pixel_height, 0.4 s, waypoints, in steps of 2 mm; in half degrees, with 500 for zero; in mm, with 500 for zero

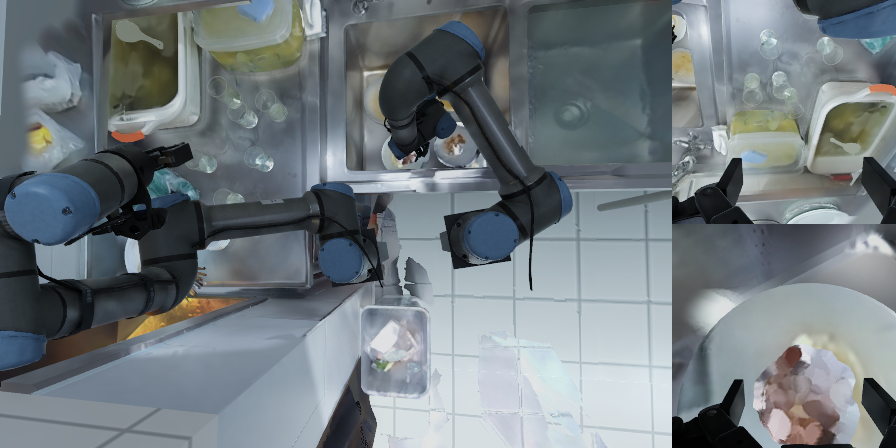R -32 1549 349, -24 83 -51, -87 6 50, 88. L -454 620 167, -20 88 43, -98 -14 -16, 88. Camera 1575, -20 98 5, 98 20 0

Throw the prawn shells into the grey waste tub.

R406155015500500500442 L160152477500500500500
